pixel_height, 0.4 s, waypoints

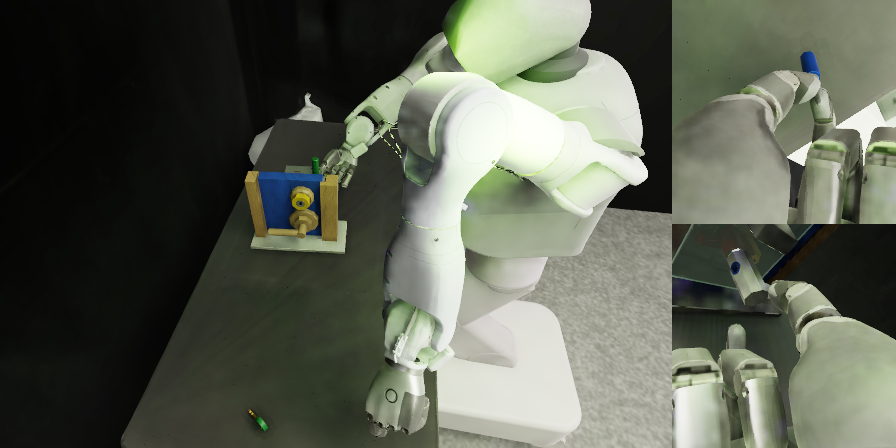R -55 743 876, -48 7 -87, -8 -100 -4, 36, tips -53 -68 200, -49 -111 198, -29 -73 101, -9 -76 96, 11 -84 87. L 95 756 243, 18 98 0, -27 5 -96, 1, tips -37 92 188, -40 99 188, -23 80 98, -2 81 92, 15 86 84. Camera 826, 0 72 70, 100 0 0

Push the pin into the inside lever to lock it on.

R317187083500499499503t500500500i500501500 L389416076500500500499t500500500i500500500m500500500
